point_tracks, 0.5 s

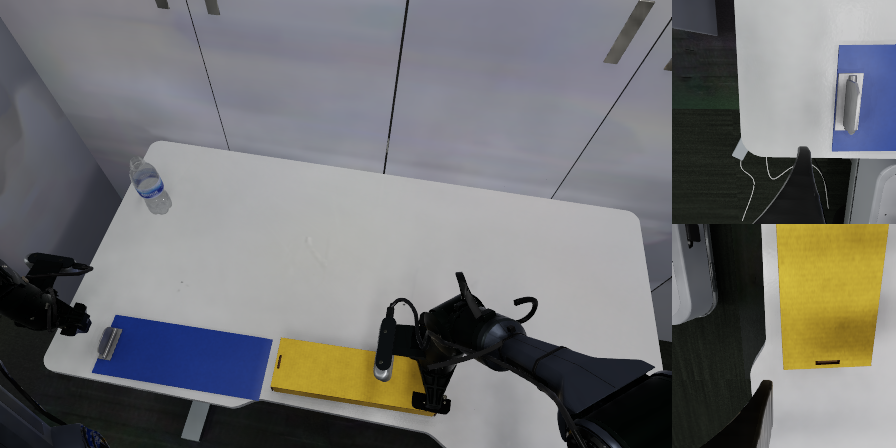R 148 234 786, 0 52 86, 17 -84 51, 99. L -479 177 866, 1 45 89, 99 13 -8, 59. Camera 958, 0 -52 -85
0: (441.4, 346.9, 0.684)
1: (425.0, 407.5, 0.756)
2: (430.3, 334.1, 0.816)
10: (26.8, 303.6, 0.758)
11: (87.3, 327.2, 0.863)
12: (45.1, 320.6, 0.869)

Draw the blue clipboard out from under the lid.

done
